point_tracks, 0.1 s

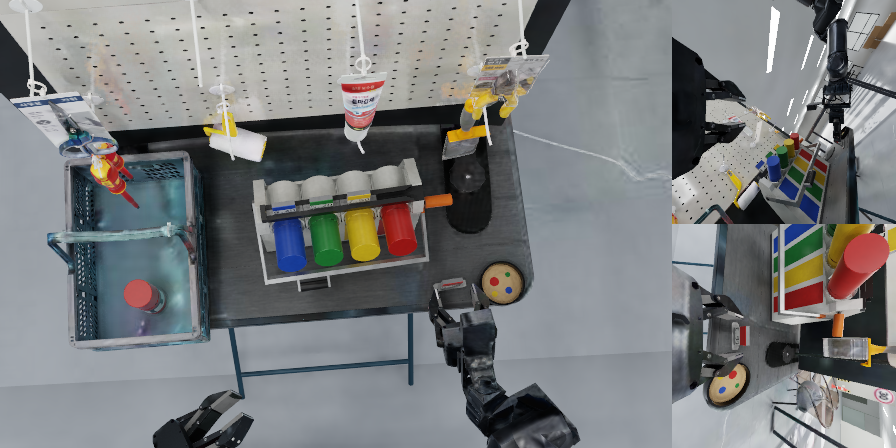R 198 120 1574, -12 -71 69, 99 -14 3, 55. L -140 259 1317, 76 -64 -12, -44 -64 63, 35. Camera 1603, 0 -22 -97
0: (471.4, 354.4, 1.491)
1: (433.1, 299.4, 1.573)
2: (477.5, 292.9, 1.575)
10: (171.3, 462.7, 1.331)
11: (227.9, 395.3, 1.334)
12: (242.7, 425.7, 1.300)

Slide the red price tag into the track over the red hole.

0: (469.3, 343.6, 1.502)
1: (430.5, 289.5, 1.583)
2: (475.4, 282.5, 1.585)
10: (171.5, 462.7, 1.331)
11: (228.0, 395.1, 1.335)
12: (243.0, 425.8, 1.300)
